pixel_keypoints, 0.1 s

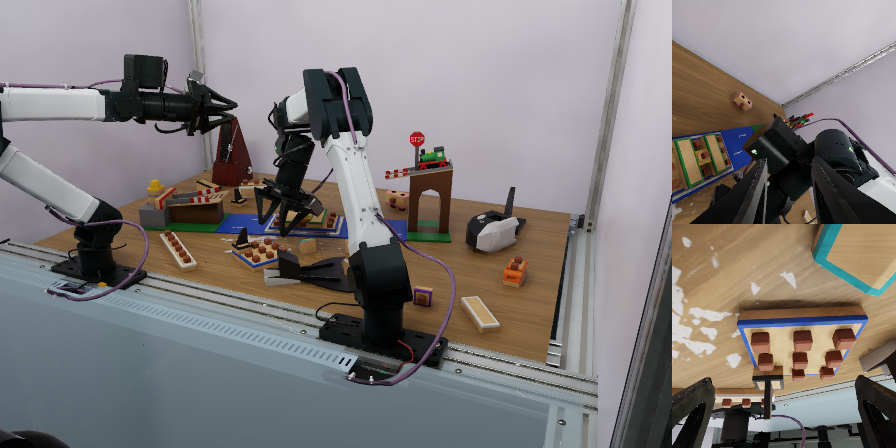R -134 1 1189, -34 94 8, 57 27 -77, 88. L -231 -244 1200, 89 -4 46, 34 -62 -71, 28. Camera 503, 0 -93 -37

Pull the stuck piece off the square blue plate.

R453425501420492495444514500 L335363480394382488386395486
